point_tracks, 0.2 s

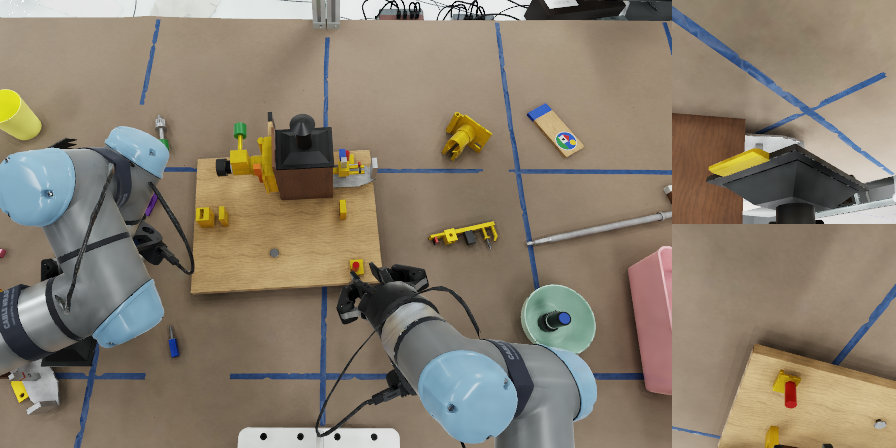R 45 80 674, -26 -26 93, -92 37 -15, 30. L -409 156 641, -50 82 28, 77 57 -27, 27. Camera 796, 1 -35 -94
0: (394.7, 308.8, 0.562)
1: (379.5, 269.0, 0.678)
2: (350.6, 281.3, 0.670)
10: (88.1, 265.4, 0.608)
11: (69.8, 339.6, 0.635)
12: (50.6, 319.3, 0.648)

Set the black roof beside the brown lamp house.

0: (394.8, 308.8, 0.562)
1: (379.7, 268.8, 0.678)
2: (350.4, 281.4, 0.670)
10: (129.7, 279.0, 0.675)
11: (100.8, 337.3, 0.705)
12: (94.1, 328.6, 0.711)
